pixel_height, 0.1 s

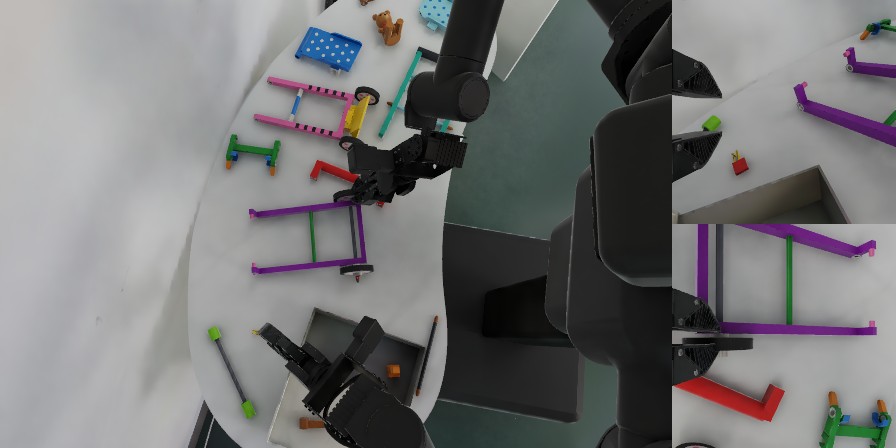R 46 897 291, -48 88 -4, -9 0 100, 12. L -123 854 -5, -64 65 41, 41 74 -53, 33. Camera 963, 0 97 24, 100 0 0

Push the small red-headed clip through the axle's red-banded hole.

R358192066500500500488 L270336103484512501501
